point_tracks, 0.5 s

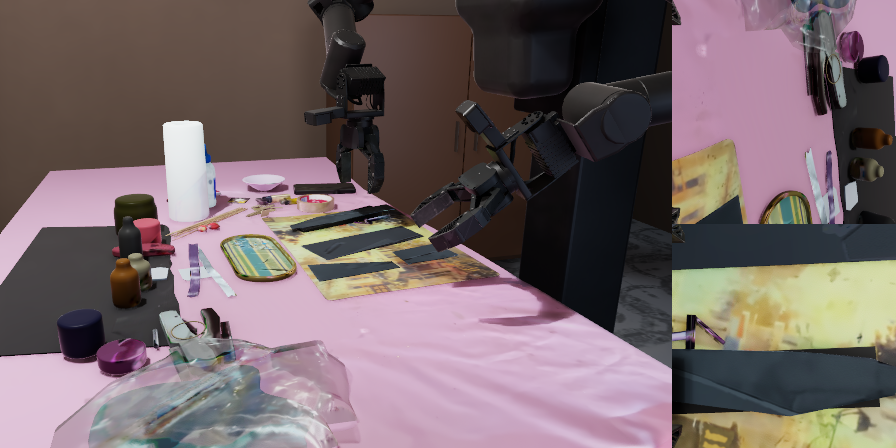R 47 -65 1323, 0 95 30, -51 -26 82, 108. L 119 23 909, -81 58 9, -11 -31 95, 108. Camera 407, 0 -95 -30
0: (357.8, 141.0, 1.287)
1: (373.4, 201.2, 1.271)
2: (342.4, 188.7, 1.375)
10: (478.7, 193.3, 0.898)
11: (404.4, 226.3, 0.969)
12: (424.1, 254.2, 0.848)

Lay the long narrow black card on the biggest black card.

0: (352.9, 138.9, 1.302)
1: (368.2, 198.3, 1.286)
2: (338.0, 186.0, 1.391)
